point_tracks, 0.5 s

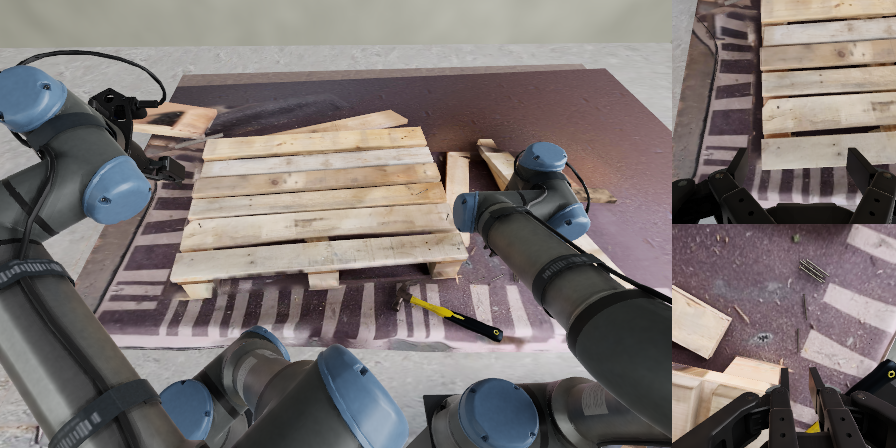R 406 66 907, 2 63 77, 32 73 -61, 20. L -356 -82 693, -2 19 98, 100 -2 2, 88. Camera 894, -2 -64 -77
0: (508.3, 219.5, 0.815)
1: (487.1, 243.3, 0.919)
2: (496.1, 255.2, 0.895)
10: (121.7, 160.3, 0.575)
11: (184.3, 182.1, 0.694)
12: (129.6, 183.1, 0.692)

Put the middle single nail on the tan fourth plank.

0: (498.8, 244.0, 0.875)
1: (479.9, 263.8, 0.980)
2: (488.1, 275.3, 0.956)
